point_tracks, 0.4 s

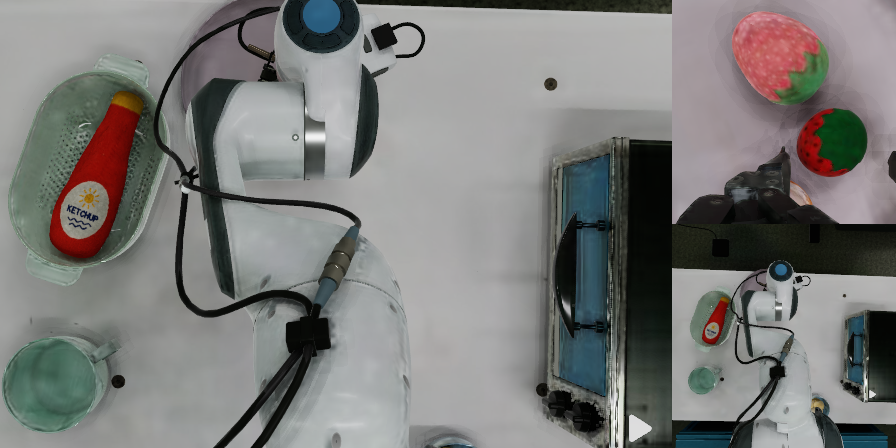R -34 -157 1044, -3 6 100, 94 35 1, 62. Camera 1061, 2 -4 -100
0: (312.0, 93.8, 0.924)
1: (285.4, 103.2, 1.044)
2: (339.4, 123.7, 1.044)

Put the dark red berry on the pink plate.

0: (309.9, 88.9, 0.931)
1: (304.5, 105.1, 1.051)
2: (317.8, 110.1, 1.051)
